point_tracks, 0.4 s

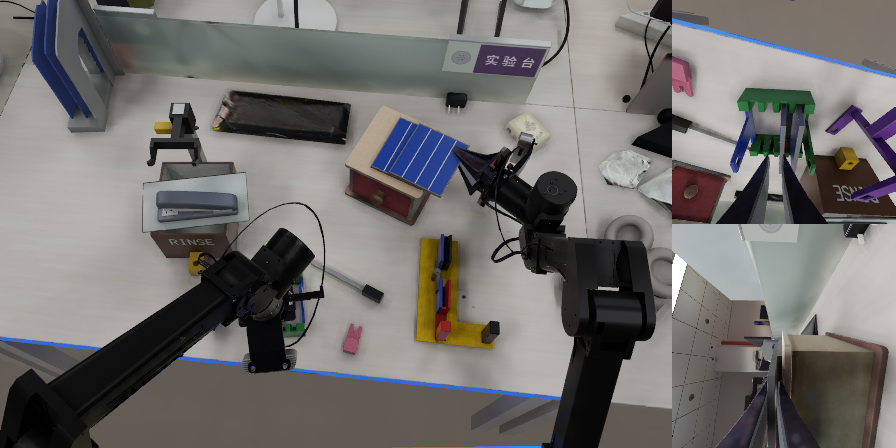R 216 -124 995, -70 -63 33, 0 46 89, 9. L -102 130 890, 2 24 97, -99 12 -1, 13. Camera 953, -1 -44 -90
0: (512.8, 195.3, 0.955)
1: (459.6, 149.0, 0.982)
2: (456.5, 158.4, 1.008)
10: (260.1, 297.6, 0.773)
11: (261.1, 307.4, 0.890)
12: (281.5, 304.8, 0.890)

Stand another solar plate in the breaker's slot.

0: (513.7, 195.0, 0.953)
1: (460.4, 148.6, 0.980)
2: (457.3, 157.9, 1.005)
10: (254.5, 272.1, 0.761)
11: (267.5, 293.1, 0.874)
12: (286.1, 284.2, 0.874)
